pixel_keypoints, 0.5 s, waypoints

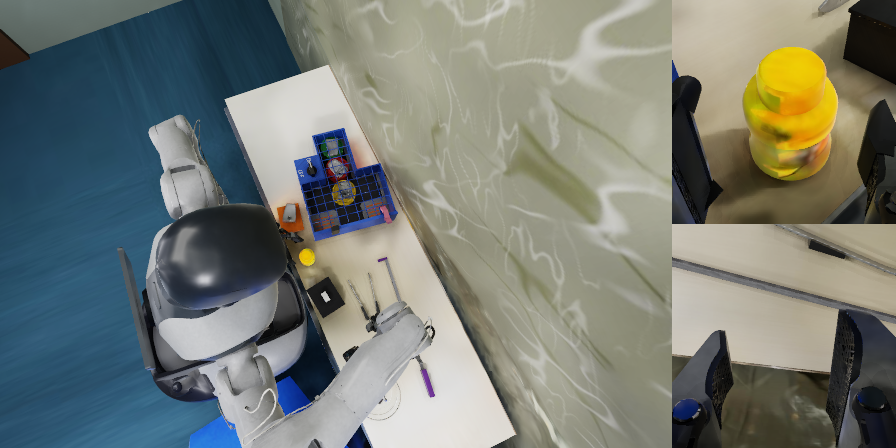R 117 283 1048, -8 29 95, -56 -80 20, 45. L -125 90 1318, 95 31 4, -29 92 -24, 65. Camera 1360, 1 -25 -97

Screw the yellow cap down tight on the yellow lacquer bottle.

R555660500553681499537645501 L421519481451558479461516481
